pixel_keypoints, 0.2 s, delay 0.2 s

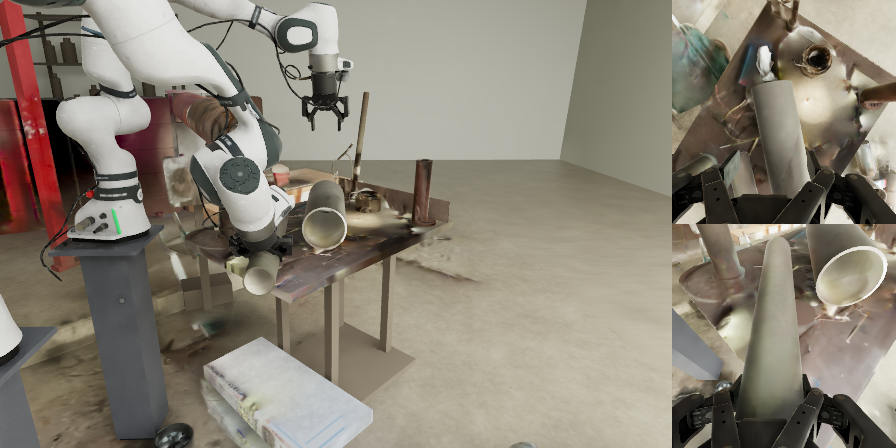R -168 82 1030, -2 47 88, 100 -2 3, 67. L -31 -295 1343, 3 89 45, 98 6 -19, 80. Camera 471, 0 -95 -32

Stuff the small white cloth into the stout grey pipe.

R428509550425539547444539546 L489301500
